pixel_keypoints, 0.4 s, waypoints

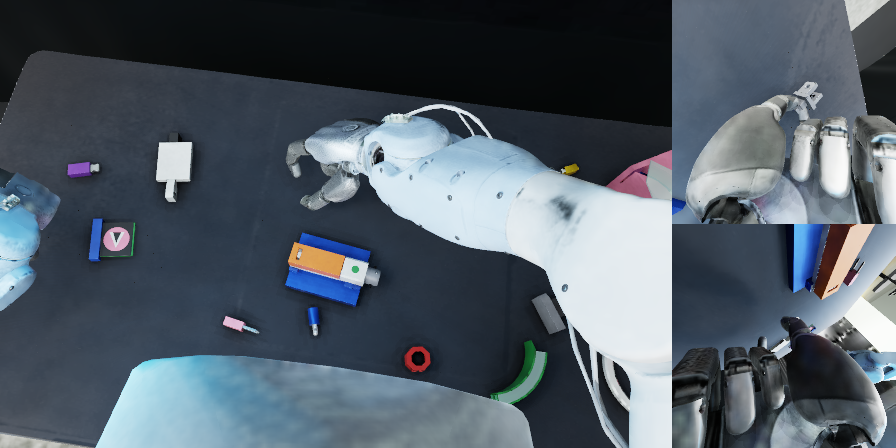R -47 -56 787, -40 47 79, 24 88 -41, 39, tips -56 -69 199, -52 -115 199, -27 -76 98, -7 -80 92, 11 -87 83. L -435 10 762, -50 33 80, -8 -94 34, 7, tips -41 89 191, -43 104 192, -22 76 100, -3 78 94, 16 85 83. Camera 773, 0 -33 -94

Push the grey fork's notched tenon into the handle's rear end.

R501372500465417501473471499t500500500i500500500 L261484396284536425280556424t500500500
